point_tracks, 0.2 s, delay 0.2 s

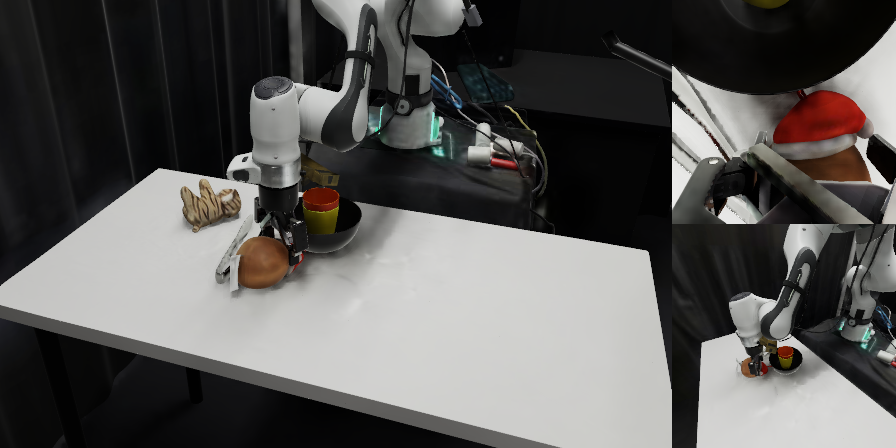R -107 60 1304, -1 86 51, 62 41 -68, 85. Camera 756, 1 -86 -51
0: (279.5, 200.7, 1.243)
1: (267.0, 243.0, 1.339)
2: (297.0, 266.4, 1.268)

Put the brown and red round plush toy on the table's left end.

0: (279.5, 203.5, 1.245)
1: (272.5, 249.8, 1.328)
2: (291.1, 264.4, 1.284)
